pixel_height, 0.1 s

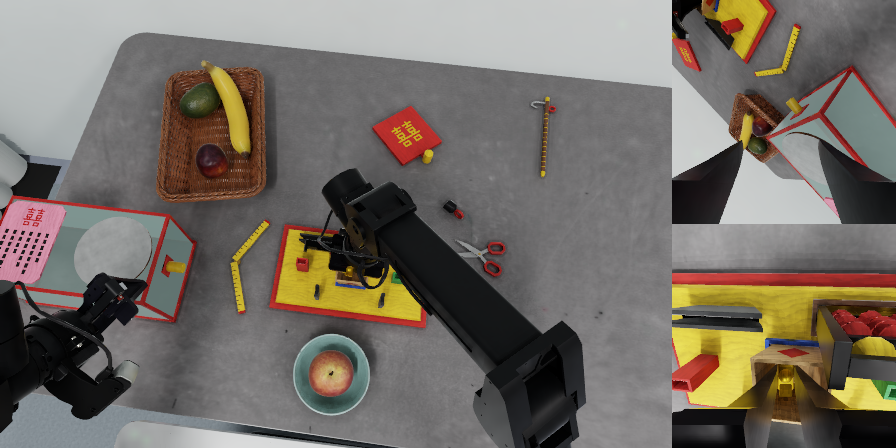R 28 720 218, -14 99 3, 98 15 -13, 13. L -272 554 122, 24 77 59, -72 55 -43, 62. Camera 765, 0 92 38, 100 0 0

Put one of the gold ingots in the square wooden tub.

R350268039499500500487 L124301211
